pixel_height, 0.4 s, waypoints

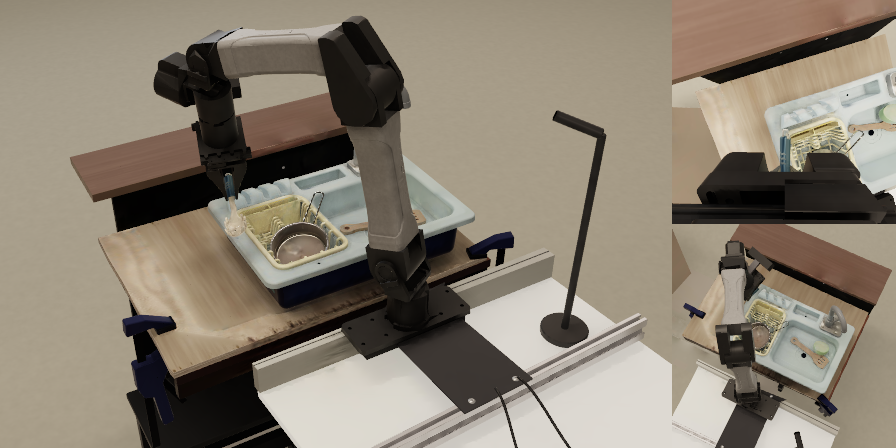R -174 757 1192, 2 96 29, 98 -7 19, 12. Camera 911, 0 57 82, 100 0 0

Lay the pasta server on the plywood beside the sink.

R180236091501477502488
